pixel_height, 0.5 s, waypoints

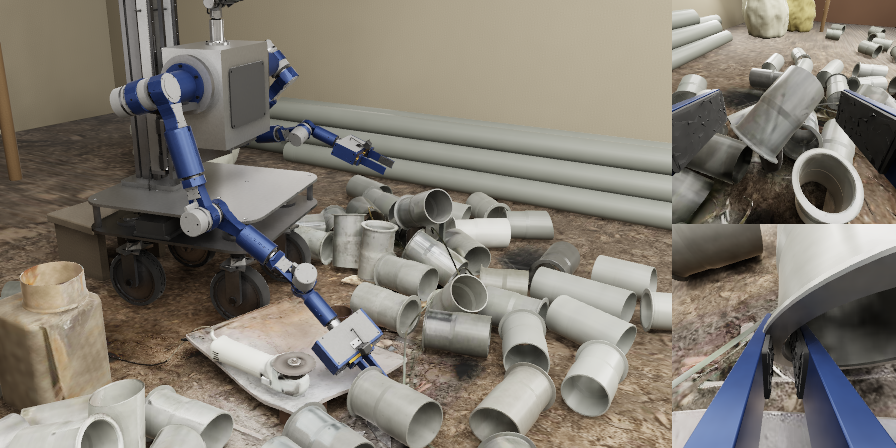R 112 899 1377, 65 59 -49, -71 22 -67, 11. L 165 601 2208, 87 36 -34, -35 -3 -94, 86. Camera 967, 0 34 94, 100 0 0

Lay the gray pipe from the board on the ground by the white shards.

R385385063500500500489 L386166366500500500500
